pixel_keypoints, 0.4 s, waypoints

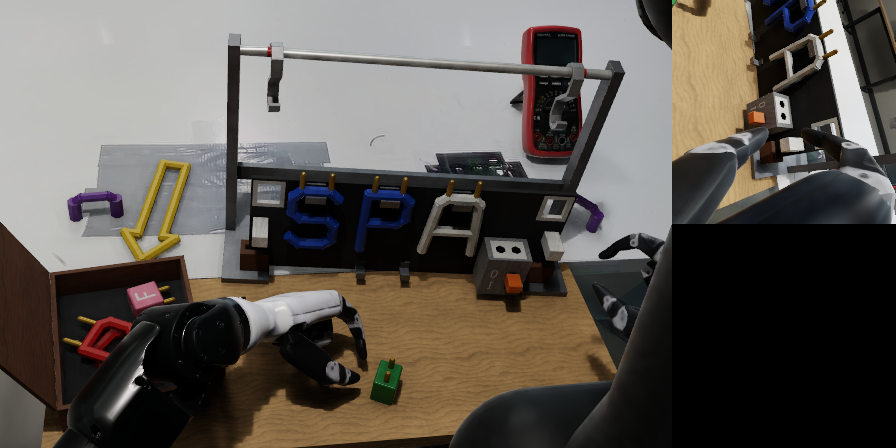R 259 47 805, -71 -17 68, 17 -98 -7, 24, tips -6 89 168, -6 138 177, -16 96 119, -34 97 119, -51 98 109. L 24 147 847, 60 69 39, 29 -65 70, 22, tips -14 95 169, -15 144 176, 1 103 122, 22 107 121, 38 110 118. Camera 719, 10 -71 -70

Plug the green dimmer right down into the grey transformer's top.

R875614500759607500768535500t500501500 L478622505556696517539778492t499492502i499509501
